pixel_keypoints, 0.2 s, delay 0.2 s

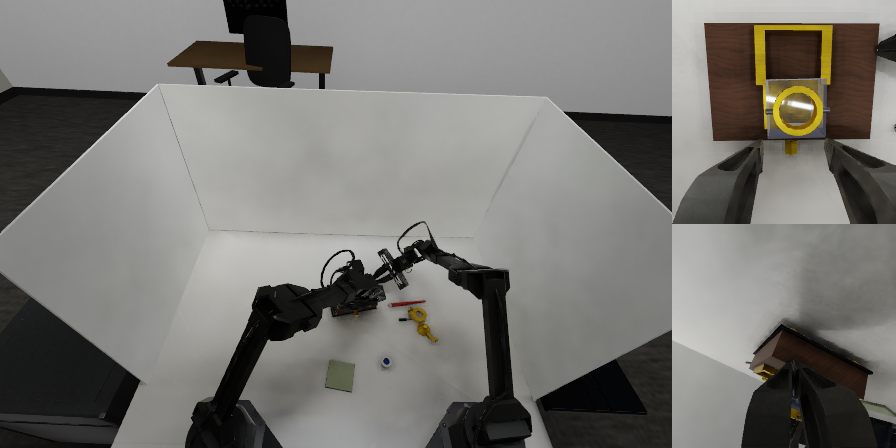R 130 207 1056, -73 57 37, 49 82 -29, 0. L 68 268 972, -9 49 87, 98 -12 17, 51. Camera 943, 3 -70 -72

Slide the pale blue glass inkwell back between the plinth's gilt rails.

R562560499534583498536589498 L527606494528619493514623497
